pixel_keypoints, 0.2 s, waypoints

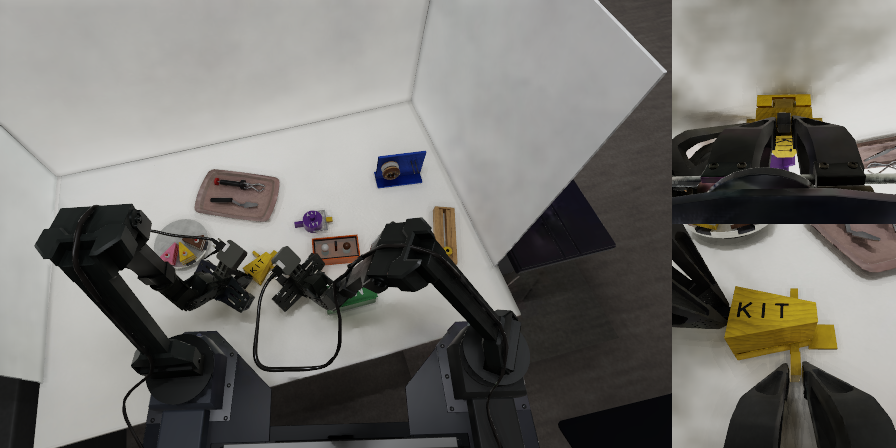R -141 123 982, -64 -16 75, 61 -70 37, 8. L -221 135 949, 37 -4 93, -78 -55 29, 11. Camera 942, -1 -47 -88

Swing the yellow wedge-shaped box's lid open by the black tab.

R472592499442577500447568497 L376595487409565480416574482
